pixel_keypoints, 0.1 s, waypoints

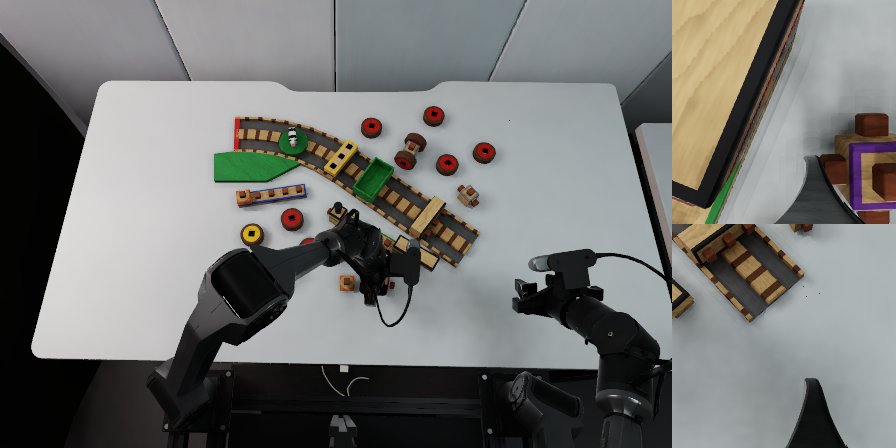R 357 106 799, -9 -22 97, 99 -13 6, 51. L 95 119 950, 25 39 88, -14 92 -37, 45. Camera 954, 0 -37 -93

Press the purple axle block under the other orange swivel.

R735619503677594505711576504 L535556498543608497547557501
